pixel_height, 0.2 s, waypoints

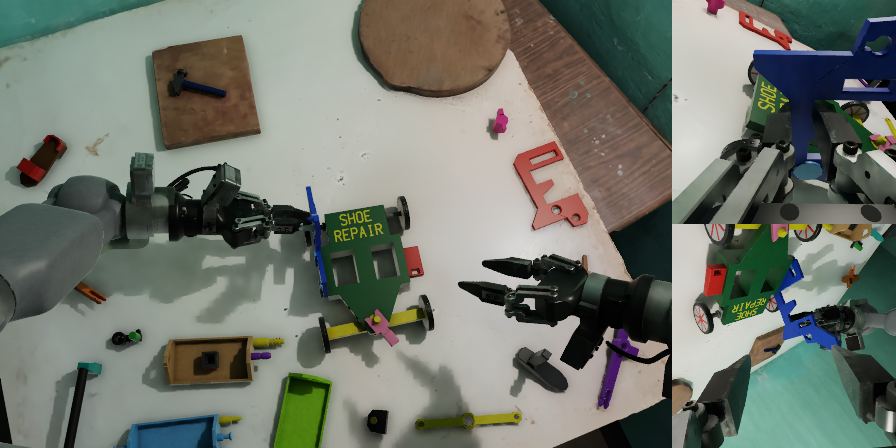R 172 723 192, -78 52 34, -61 -53 -59, 60. L -40 832 301, 97 23 5, 16 -46 -87, 17. Camera 922, 0 94 33, 100 0 0

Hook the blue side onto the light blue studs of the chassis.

R479275199500500500501 L309225096515500502483
